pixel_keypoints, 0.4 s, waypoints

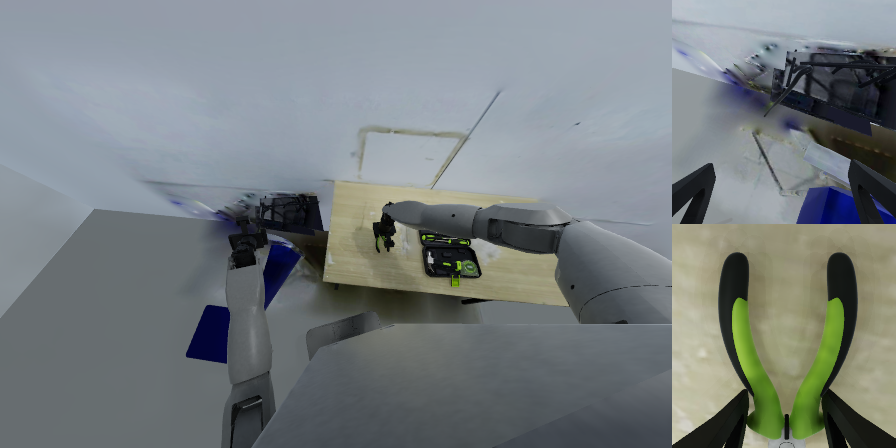R 234 64 982, 0 54 84, -100 8 -5, 50. L -362 41 797, -31 -33 89, 95 -16 27, 89. Base. Head -15 62. Camera 911, 0 -47 -88

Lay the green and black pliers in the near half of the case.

R550501493547520492542520494 L412533500428511498403518503 B500500500
